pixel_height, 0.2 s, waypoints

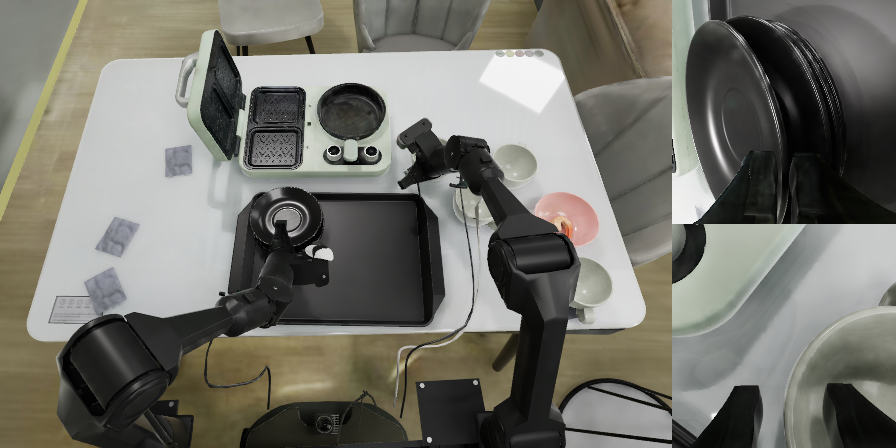R 174 801 532, -22 87 44, 80 -10 59, 29. L -110 789 334, 1 69 72, -1 72 -69, 5. Camera 856, -1 90 44, 100 1 0

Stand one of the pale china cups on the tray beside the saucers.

R418167055500500500501 L286247068500499501495
